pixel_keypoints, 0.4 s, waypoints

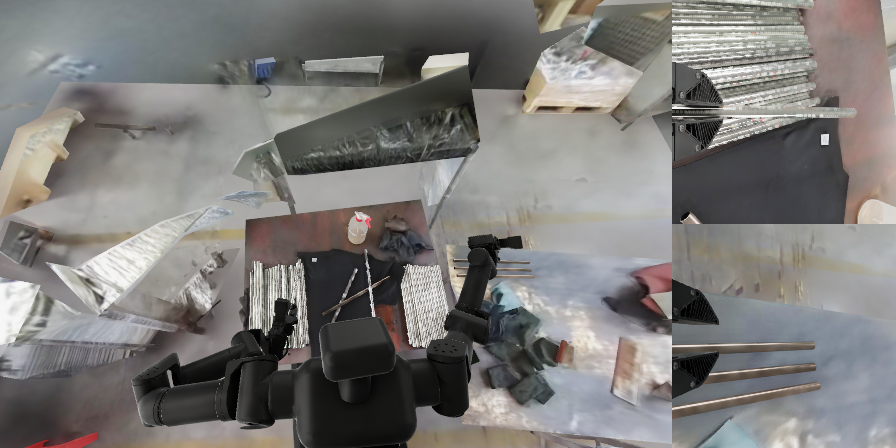R 714 145 1313, 62 27 74, -3 95 -32, 26. L -183 339 1209, 8 -23 97, 99 10 -6, 14. Camera 1336, 0 -42 -91

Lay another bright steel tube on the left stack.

R653541500658539502660558498 L434653524441629523437630521
